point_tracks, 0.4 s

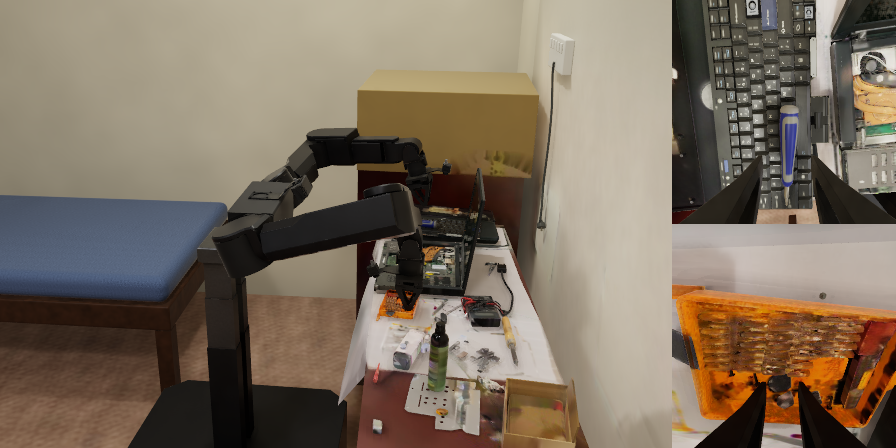R 183 202 1758, 0 94 35, 14 -35 93, 24. L 278 -73 2175, 28 92 29, -27 36 -89, 37. Base. Camera 807, 0 -94 -34
0: (410.2, 260.3, 1.716)
1: (408.0, 308.0, 1.737)
2: (408.8, 300.1, 1.779)
10: (415.6, 164.3, 2.141)
11: (423.7, 203.6, 2.150)
12: (426.6, 197.5, 2.201)
base: (0.000, 0.000, 0.000)

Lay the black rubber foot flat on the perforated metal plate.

0: (409.6, 258.5, 1.714)
1: (407.0, 306.4, 1.735)
2: (407.8, 298.4, 1.777)
10: (415.7, 164.3, 2.141)
11: (423.7, 203.6, 2.150)
12: (426.6, 197.4, 2.201)
